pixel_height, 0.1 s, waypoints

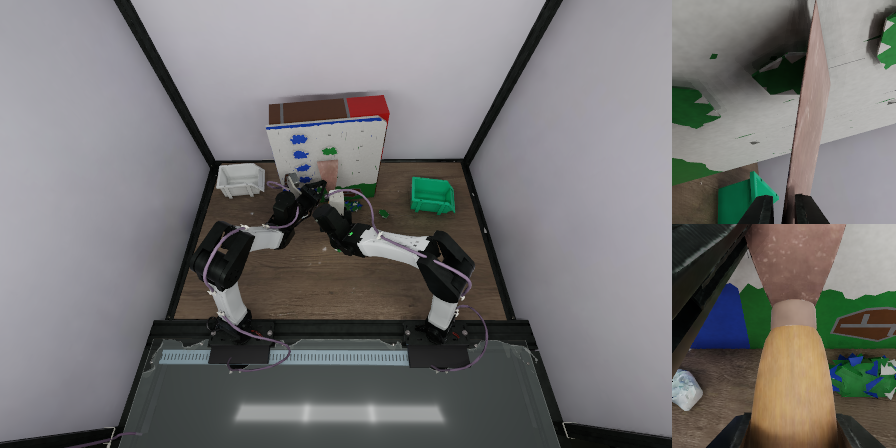R -18 780 537, -12 47 88, 99 1 13, 28. L -51 744 614, 60 1 80, 26 -95 -18, 7. Camera 958, -1 85 52, 100 1 0

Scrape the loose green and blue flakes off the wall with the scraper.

R333205189501502503472 L323179229503501500497
